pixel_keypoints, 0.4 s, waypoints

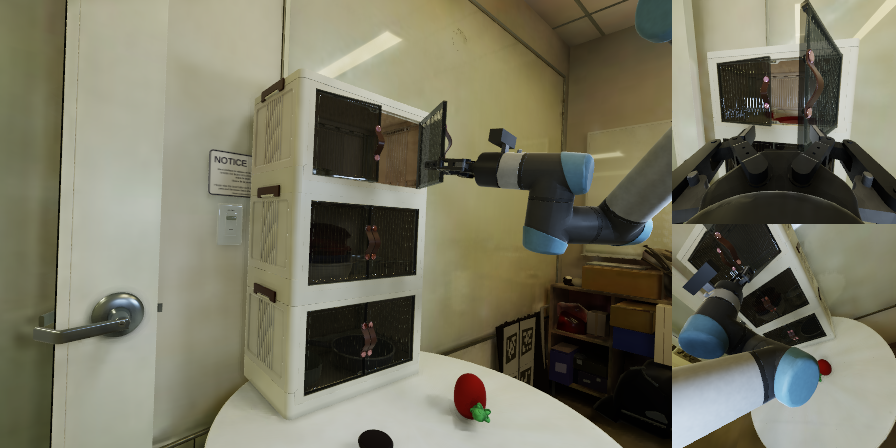R 244 -137 799, -70 -15 69, 70 2 72, 85. Camera 471, 4 -100 -1

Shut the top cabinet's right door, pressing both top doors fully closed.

R635418528578412530597420521
